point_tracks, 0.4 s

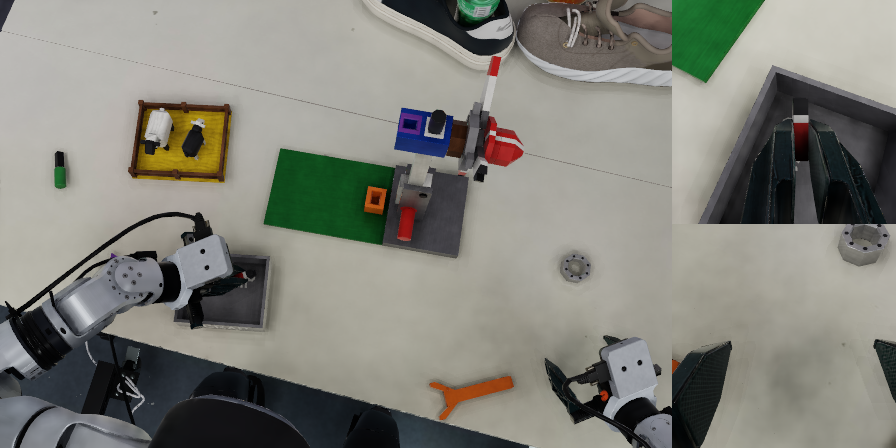R 311 166 900, -30 -51 81, 94 -32 15, 82. L -127 69 925, 71 0 71, 29 91 -29, 8. Camera 947, 0 -29 -96
0: (641.4, 423.7, 0.803)
1: (544.7, 368.0, 0.892)
2: (615.6, 340.4, 0.907)
10: (157.9, 282.7, 0.840)
11: (241.7, 286.8, 0.921)
12: (236.3, 267.1, 0.929)

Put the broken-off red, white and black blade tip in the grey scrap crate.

10: (162.0, 286.2, 0.854)
11: (243.4, 287.6, 0.936)
12: (239.6, 273.5, 0.942)
